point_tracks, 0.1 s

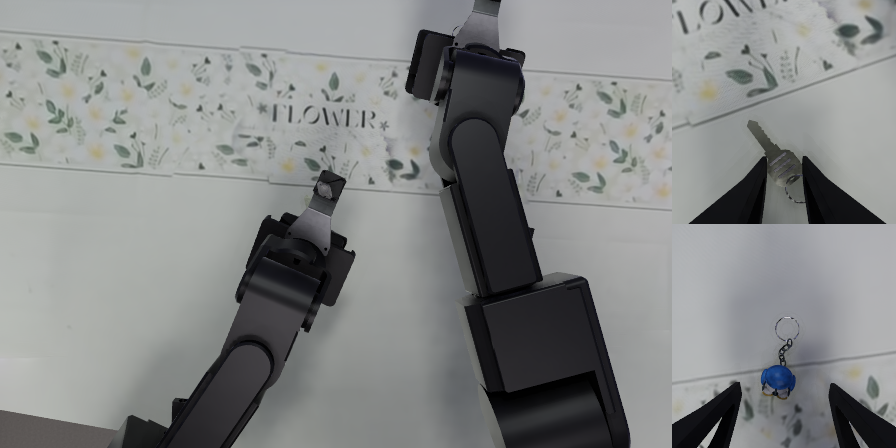R 141 -182 758, 7 -34 94, 98 21 0, 68. L -24 11 766, 16 -34 93, 92 39 -2, 27. Camera 778, 2 -8 -100
0: (471.4, 80.4, 0.646)
1: (421.5, 57.6, 0.758)
2: (495.9, 74.1, 0.758)
10: (292.3, 275.5, 0.655)
11: (334.3, 241.2, 0.766)
12: (296.9, 225.3, 0.767)

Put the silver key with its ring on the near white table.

0: (471.6, 80.4, 0.646)
1: (421.9, 57.6, 0.758)
2: (495.5, 74.0, 0.758)
10: (292.3, 275.5, 0.655)
11: (333.6, 240.9, 0.766)
12: (297.6, 225.6, 0.767)
